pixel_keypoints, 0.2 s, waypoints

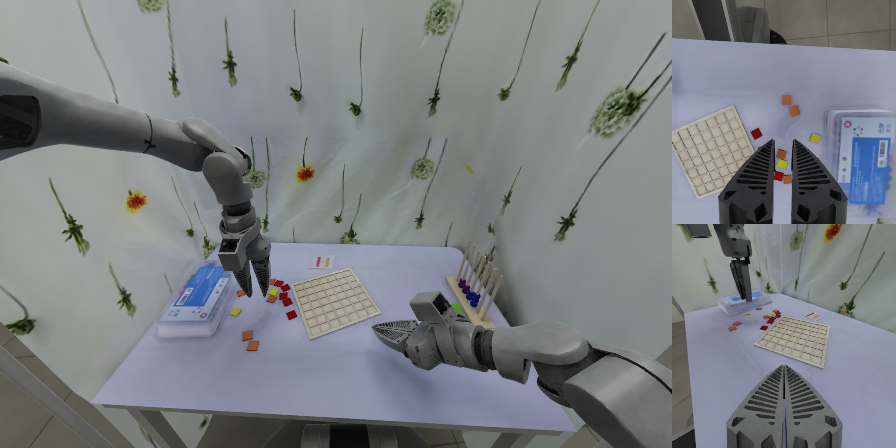R 99 253 588, -59 22 78, 69 -37 62, 0. L -208 177 652, 1 86 50, -100 1 0, 31. Base. Camera 590, -1 -86 -50

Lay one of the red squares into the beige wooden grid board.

R584668500 L413546500411600500432599500 B510499498
